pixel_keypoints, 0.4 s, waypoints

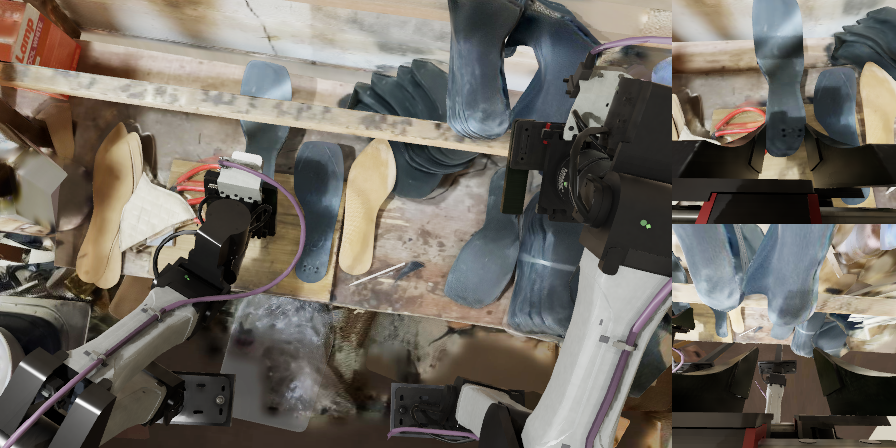R 251 -39 700, 4 -29 96, 100 7 -2, 87. L -134 -54 956, 16 -74 65, 98 19 -3, 55. Camera 983, 0 -24 -97

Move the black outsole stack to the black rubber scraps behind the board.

R749492500 L406459504441370486420364487
